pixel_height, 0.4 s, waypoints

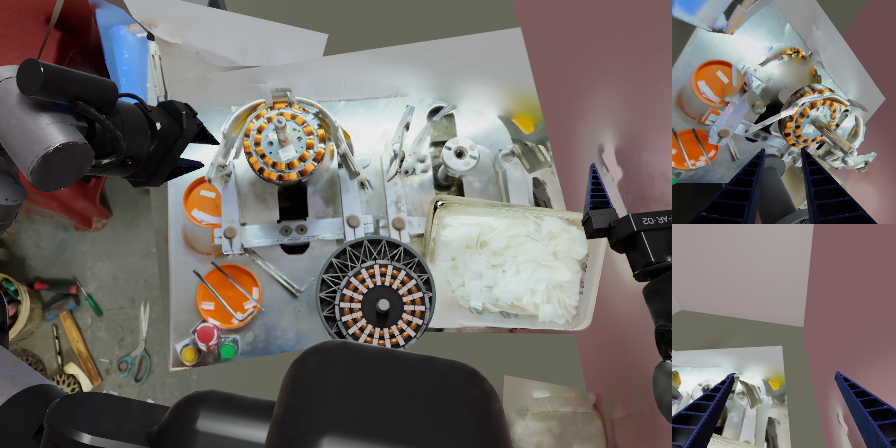R 376 756 240, -10 27 96, 99 -2 11, 103. L -181 832 284, 39 89 24, 60 -44 67, 38. Camera 1036, 0 98 21, 100 0 0

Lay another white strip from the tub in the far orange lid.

L274159193507541493501
